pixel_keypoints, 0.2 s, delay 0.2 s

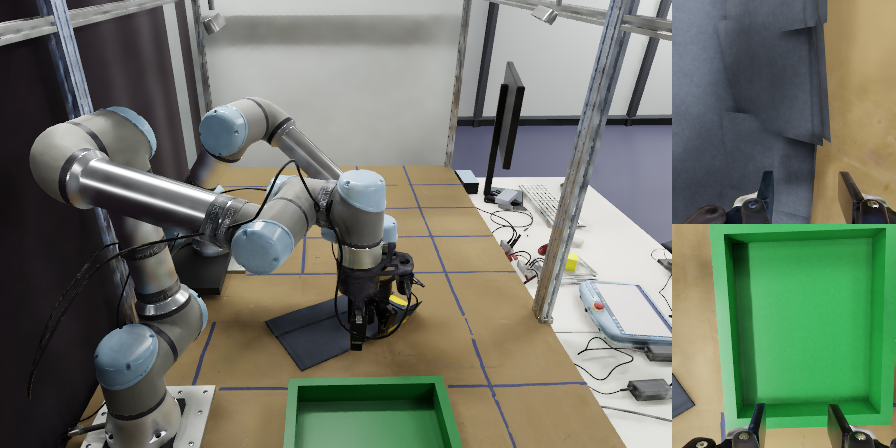R 39 211 894, 0 88 48, -1 48 -88, 46. L 109 276 1290, 0 88 48, 54 40 -74, 46. Camera 903, 0 -88 -48

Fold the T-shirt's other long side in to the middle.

R522590500520651497521684503 L542602497548667495532643500
